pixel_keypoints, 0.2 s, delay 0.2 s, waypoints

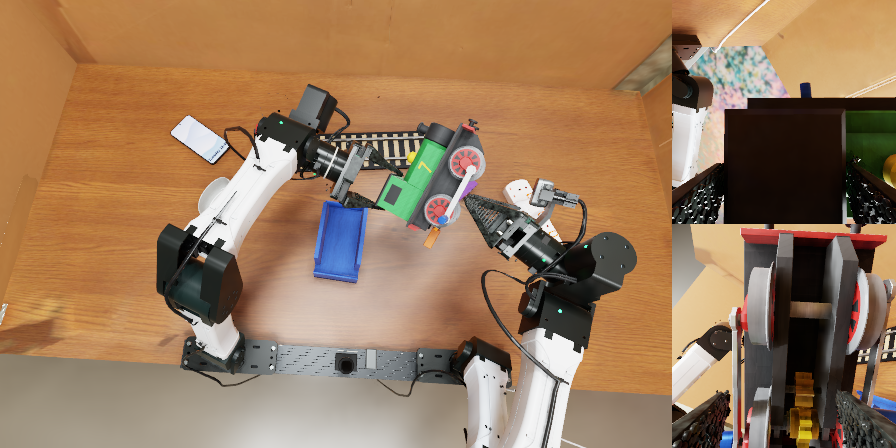R 223 -33 605, -74 -63 23, 40 -13 91, 57. L 90 -62 672, 91 40 12, 42 -87 -25, 62. Camera 901, 1 -31 -95

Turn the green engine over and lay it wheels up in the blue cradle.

R698538517634467517637465523 L489404499559424502542472496
